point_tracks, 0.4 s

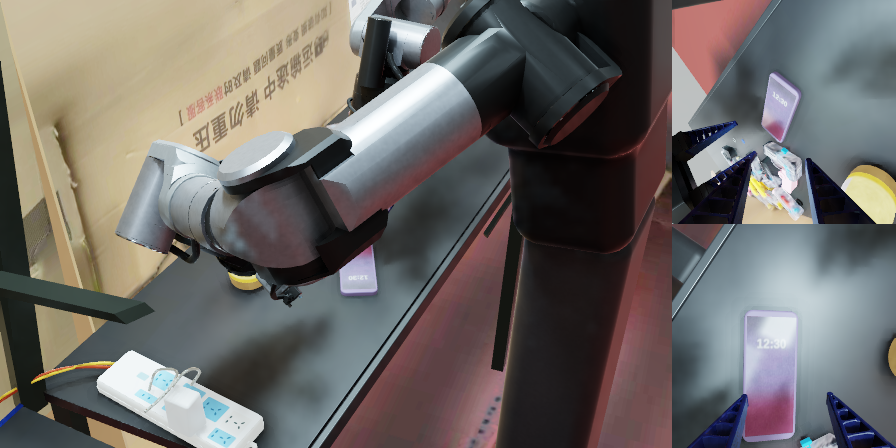R 32 2 1415, -15 96 23, -98 -11 -19, 57. L -53 42 1286, 55 31 78, -70 68 22, 40. Camera 919, 0 -81 -59
0: (369.3, 148.4, 1.387)
1: (381.1, 227.7, 1.423)
2: (332.1, 222.2, 1.408)
10: (243.9, 228.1, 1.193)
11: (283.0, 268.6, 1.293)
12: (312.5, 239.5, 1.280)

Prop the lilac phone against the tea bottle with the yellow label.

0: (361.6, 147.4, 1.381)
1: (385.9, 223.8, 1.425)
2: (326.8, 222.2, 1.416)
10: (235.5, 228.4, 1.200)
11: (277.7, 268.2, 1.297)
12: (305.4, 243.3, 1.283)
